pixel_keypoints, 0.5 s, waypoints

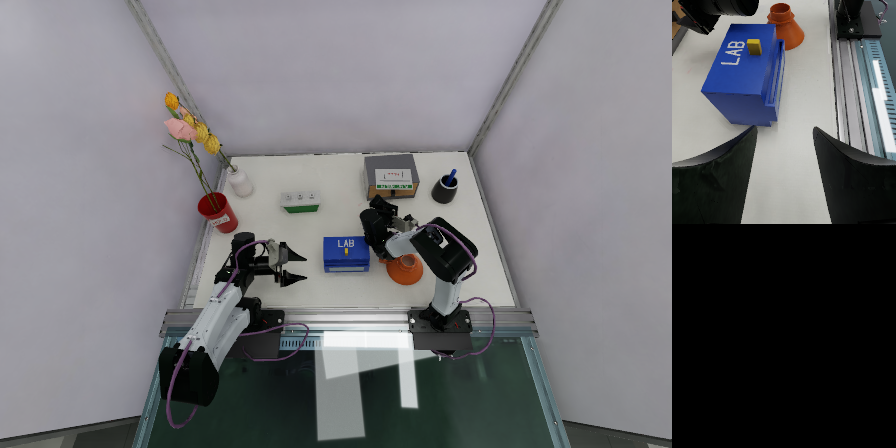R 163 -84 1022, 39 -70 60, -15 -69 -70, 40. L -105 140 873, 98 -2 21, 12 87 -48, 59. Camera 962, -3 -50 -87

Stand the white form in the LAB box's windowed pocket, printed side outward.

R536492520546467512548452518 L429568500468585497467546503
